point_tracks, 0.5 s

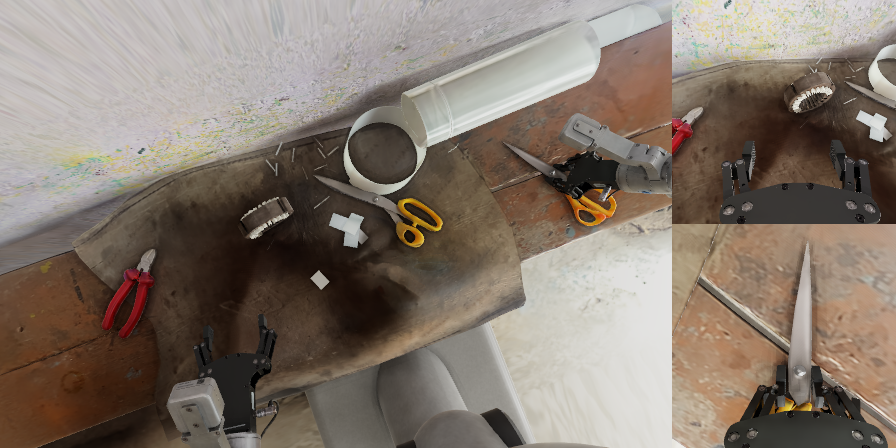R 425 -94 760, -30 -12 95, 52 -85 6, 22. L -140 149 553, -16 -76 63, 98 -21 0, 69. Camera 767, 0 -8 -100
0: (619.4, 174.4, 0.646)
1: (552.8, 184.0, 0.759)
2: (563.7, 165.2, 0.761)
10: (236.0, 424.6, 0.478)
11: (267.0, 324.7, 0.553)
12: (204.2, 338.1, 0.553)

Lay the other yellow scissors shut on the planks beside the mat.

0: (618.2, 174.0, 0.647)
1: (550.2, 186.6, 0.759)
2: (564.4, 162.0, 0.762)
